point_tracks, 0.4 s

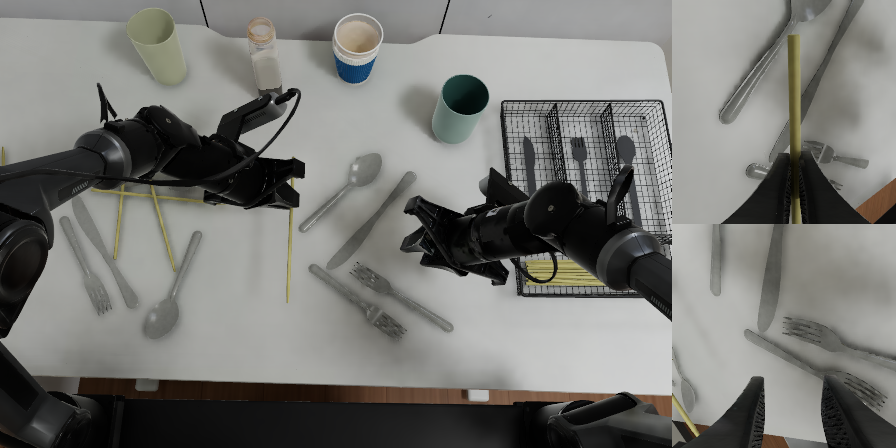R 111 34 758, -54 18 83, 74 57 36, 28. L -64 -35 792, 61 25 75, 79 -18 -59, 4. Camera 845, 2 -33 -94
0: (489.9, 235.3, 0.659)
1: (407.8, 239.9, 0.750)
2: (433.1, 260.3, 0.767)
10: (221.9, 170.1, 0.703)
11: (295.3, 196.7, 0.785)
12: (282.4, 200.3, 0.799)

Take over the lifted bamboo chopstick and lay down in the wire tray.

0: (458.2, 222.6, 0.660)
1: (371.2, 233.1, 0.737)
2: (397.6, 247.4, 0.762)
10: (250.2, 178.3, 0.703)
11: (323.8, 203.6, 0.781)
12: (313.1, 207.2, 0.793)
